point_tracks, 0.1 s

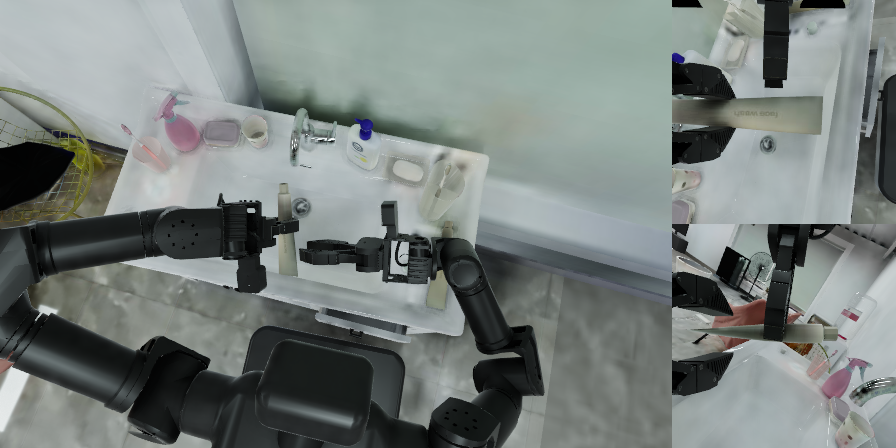R -65 61 980, -96 -4 28, 28 -27 92, 47. L -115 -2 973, 31 -11 94, -95 -4 31, 32. Camera 1158, 0 -26 -97
0: (358.4, 253.7, 0.946)
1: (302.4, 255.6, 0.949)
2: (312.3, 246.1, 1.010)
10: (260.3, 230.0, 0.860)
11: (275.2, 222.9, 0.981)
12: (295.9, 223.8, 0.965)

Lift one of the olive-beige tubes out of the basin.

0: (353.5, 253.4, 0.947)
1: (297.7, 254.8, 0.952)
2: (308.1, 245.5, 1.012)
10: (260.7, 230.1, 0.858)
11: (281.9, 223.1, 0.975)
12: (289.9, 223.4, 0.969)
